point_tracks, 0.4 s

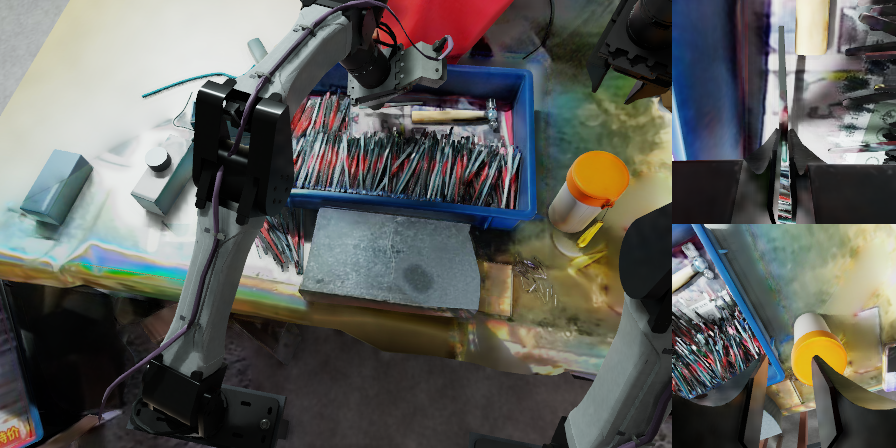R 346 -171 584, 30 8 95, 83 47 -30, 35. L 74 -214 833, 50 23 83, -5 97 -24, 6. Camera 693, -8 -43 -90
0: (648.9, 42.4, 0.469)
1: (594.2, 77.2, 0.592)
2: (639.2, 94.3, 0.575)
10: (345.1, 67.9, 0.733)
11: (377.9, 109.1, 0.830)
12: (378.3, 95.9, 0.836)

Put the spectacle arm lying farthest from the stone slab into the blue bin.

0: (648.9, 42.3, 0.469)
1: (577.7, 70.9, 0.598)
2: (656.8, 100.9, 0.569)
10: (345.1, 68.1, 0.733)
11: (377.9, 113.5, 0.828)
12: (378.6, 90.6, 0.838)
